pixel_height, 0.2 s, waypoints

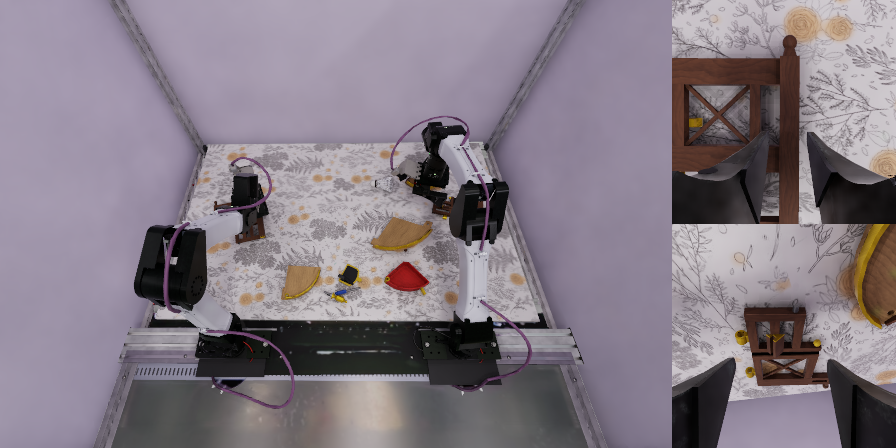R 324 786 581, 5 100 2, 26 -3 97, 76. L -281 794 538, -20 65 74, 97 0 26, 31. Camera 858, -2 86 51, 100 2 0

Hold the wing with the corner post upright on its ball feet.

R441196064495501499501 L256208064500500500501
